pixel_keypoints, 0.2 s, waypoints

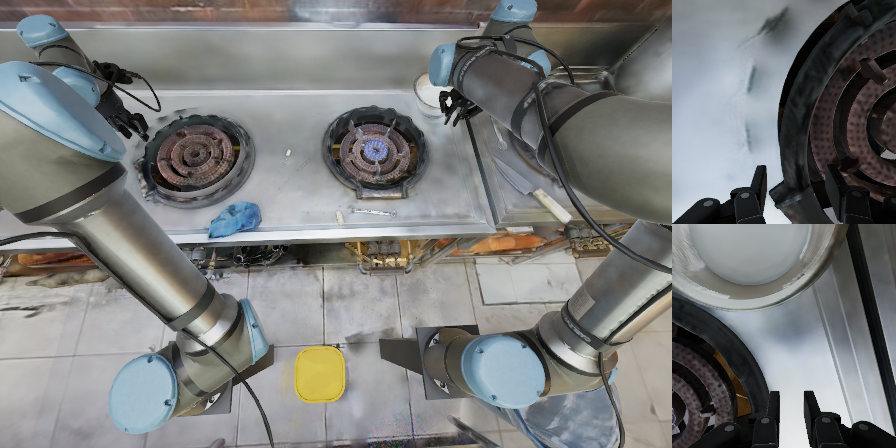R 352 -315 845, -3 38 93, 97 25 -7, 22. L -603 -266 839, -3 38 93, 99 17 -4, 50. Camera 768, 3 -37 -93

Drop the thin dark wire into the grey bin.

R606302486583348489599354486 L273323500314372500290366500
